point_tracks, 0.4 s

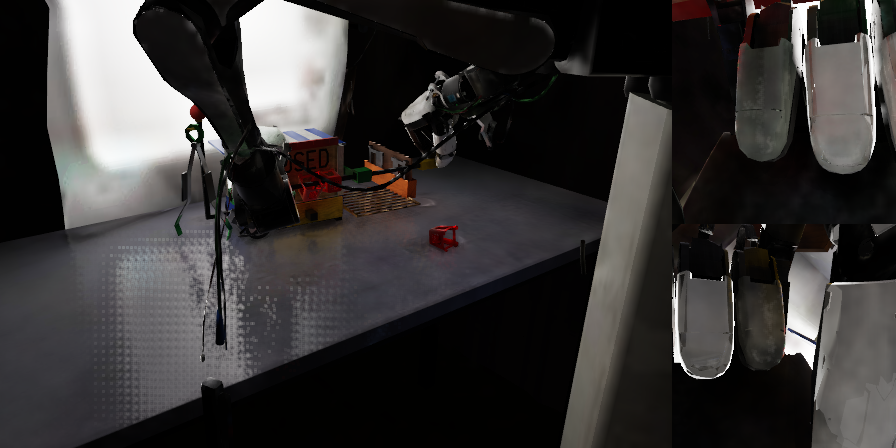R 197 -128 1095, -17 89 43, 46 46 -76, 14, tips 41 90 66, 42 50 71, 27 74 5, 41 73 -7, 56 69 -19. L -108 -57 936, 46 30 84, -25 -86 44, 30, tips 34 -101 74, 36 -45 77, 19 -74 13, 33 -75 -2, 47 -74 -14. Camera 412, 0 -92 -38
0: (451.2, 99.4, 1.043)
1: (430.6, 156.1, 1.108)
2: (440.8, 162.4, 1.082)
3: (0.041, 0.090, 0.066)
4: (0.042, 0.050, 0.071)
5: (0.027, 0.074, 0.005)
6: (0.041, 0.073, -0.007)
7: (0.056, 0.069, -0.019)
10: (227.6, 162.6, 0.835)
11: (269.1, 178.1, 0.947)
12: (275.0, 202.7, 0.925)
13: (0.034, -0.101, 0.074)
14: (0.036, -0.045, 0.077)
15: (0.019, -0.074, 0.013)
16: (0.033, -0.075, -0.002)
17: (0.047, -0.074, -0.014)

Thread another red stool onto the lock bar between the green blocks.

0: (451.2, 99.5, 1.043)
1: (432.6, 157.4, 1.102)
2: (438.7, 161.2, 1.087)
3: (0.041, 0.091, 0.066)
10: (235.6, 158.3, 0.838)
11: (275.5, 180.9, 0.945)
12: (277.8, 190.9, 0.937)
